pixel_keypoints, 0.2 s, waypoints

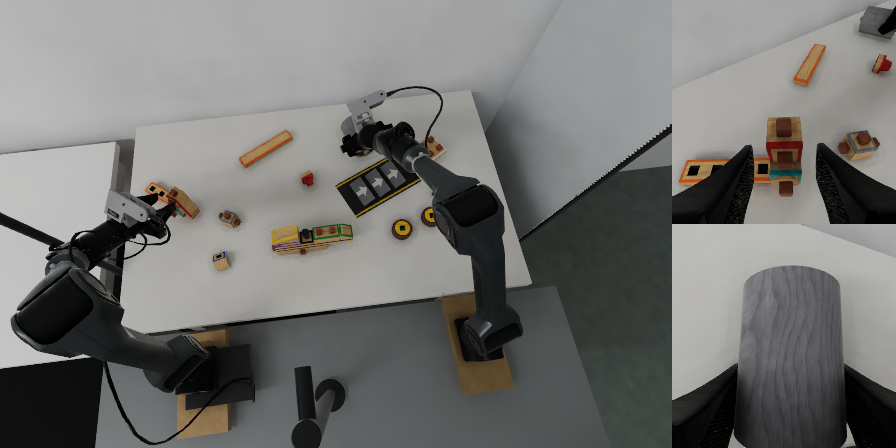R 71 -228 1025, -12 -13 98, 91 -42 6, 70. L -407 -46 868, 43 -51 74, 87 46 -18, 49. Camera 908, -2 -37 -93

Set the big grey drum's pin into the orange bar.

R535370500518381501533371499 L283511500338480501317462499
